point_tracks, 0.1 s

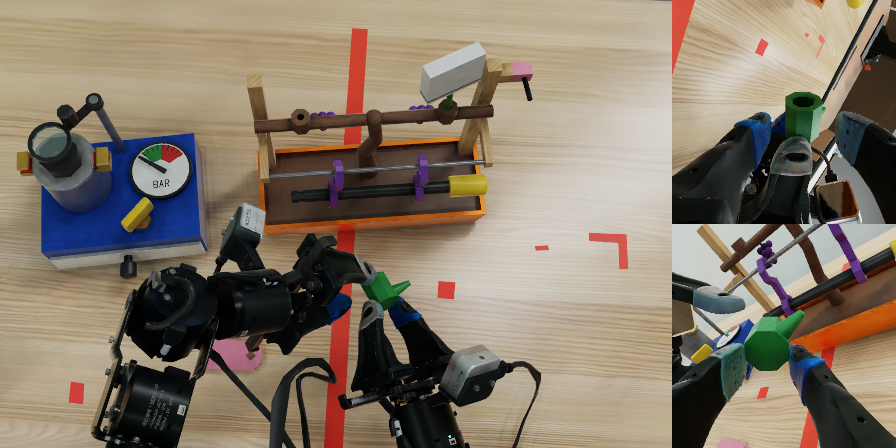R 46 78 814, -31 -90 29, 77 -6 64, 26. L 19 61 808, 77 -6 63, 46 -64 -62, 43. Camera 910, 0 -33 -94
0: (425.5, 424.5, 0.779)
1: (365.9, 307.3, 0.799)
2: (400.2, 301.7, 0.828)
10: (252.0, 303.0, 0.732)
11: (371.4, 268.0, 0.788)
12: (340.9, 306.2, 0.827)

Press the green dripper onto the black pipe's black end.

0: (425.5, 424.4, 0.779)
1: (375.7, 305.6, 0.807)
2: (390.8, 303.1, 0.820)
10: (257.2, 300.7, 0.735)
11: (375.7, 266.3, 0.792)
12: (345.0, 304.0, 0.831)
